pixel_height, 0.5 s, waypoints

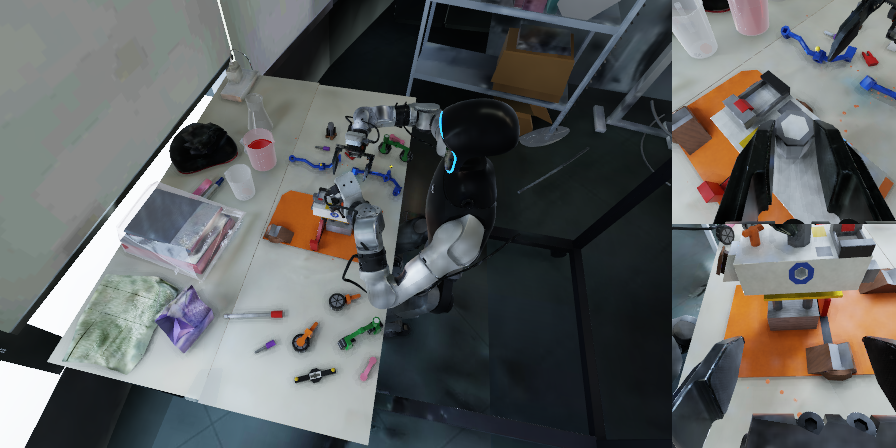R 36 779 663, -26 44 -86, -96 1 30, 82. L 3 748 555, -42 52 75, 87 0 49, 22. Camera 902, 0 85 53, 100 0 0

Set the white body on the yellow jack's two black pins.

R349175122500500500500 L338200144501500500478
